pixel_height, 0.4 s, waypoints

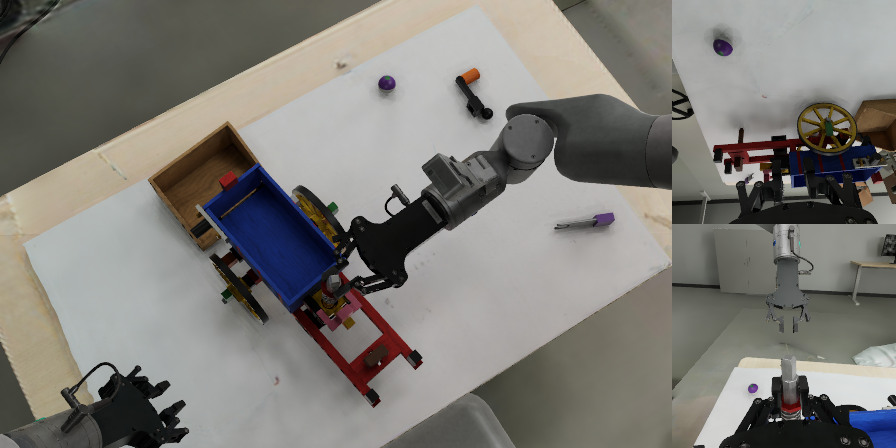R 4 810 201, -80 1 -59, -59 -9 80, 16. L -188 845 74, 38 86 33, -65 0 76, 21. Camera 1038, 0 95 31, 100 0 0

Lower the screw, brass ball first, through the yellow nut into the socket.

R340282218500500500484 L164401194500500500499
